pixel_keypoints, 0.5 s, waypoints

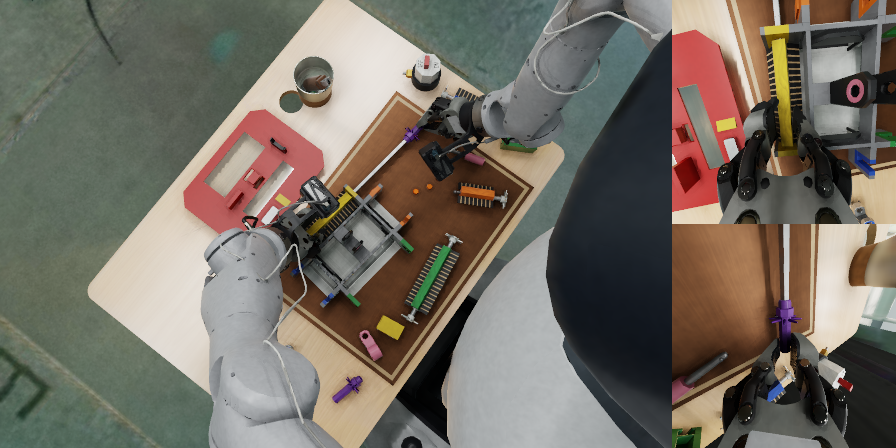R 178 -203 1132, -59 -6 81, -58 -66 -47, 14. L -37 6 1082, 44 -24 87, 66 74 -13, 17. Camera 1109, 0 -17 -98

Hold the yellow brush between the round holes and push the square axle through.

R632343499589357496583345502 L447530499484510501476498498
